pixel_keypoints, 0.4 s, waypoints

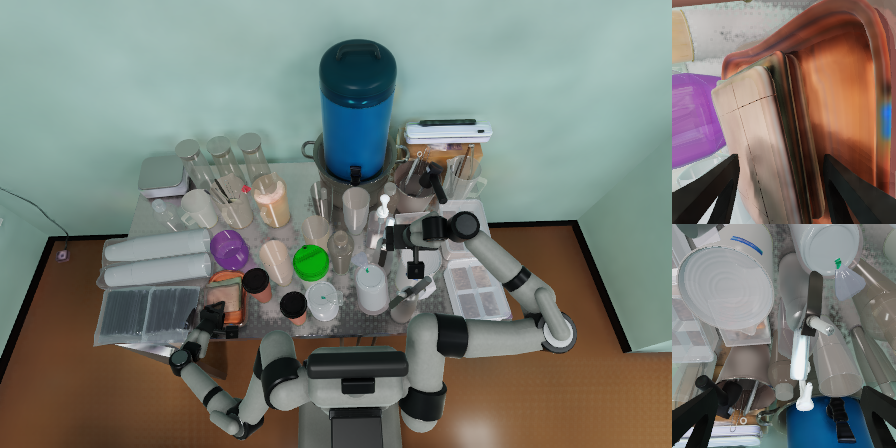R 202 50 1047, 0 19 98, -100 1 -1, 89. L -416 311 1345, 23 -41 88, -14 88 44, 53. Camera 1353, -2 -49 -87

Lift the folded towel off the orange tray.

L369660502387635498387619505
